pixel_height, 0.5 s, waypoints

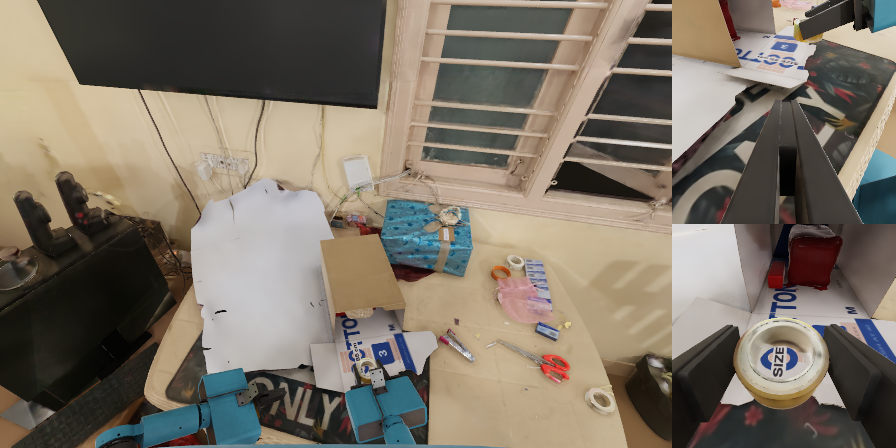R 74 751 339, -21 44 87, 97 -1 23, 51. L -126 747 283, 78 46 41, 47 0 -88, 0. Base. Camera 831, 0 66 75, 100 0 0

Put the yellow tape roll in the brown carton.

R355336046499500500493 L279394083500500500500 B500500500
